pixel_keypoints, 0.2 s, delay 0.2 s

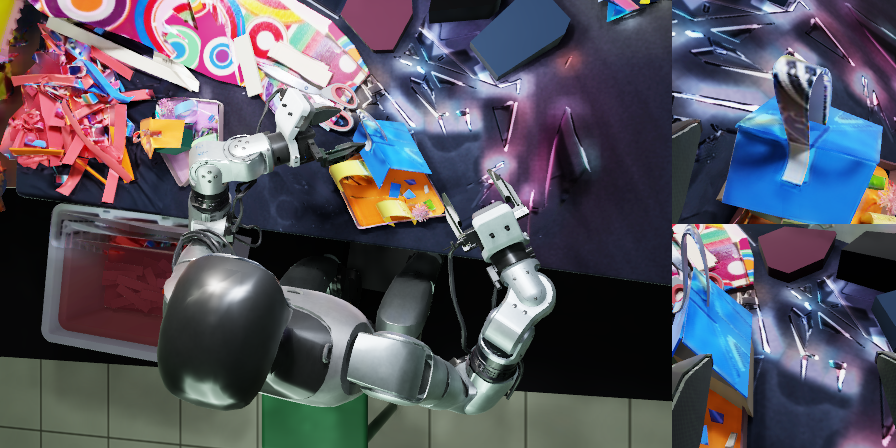R 193 -51 719, -36 -84 42, 87 -46 -18, 65. L 17 -150 793, 90 -31 29, 43 74 -52, 80. Camera 934, -21 0 -98

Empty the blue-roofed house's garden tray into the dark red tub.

R674554500605468501661425499 L456381508534369522516334495
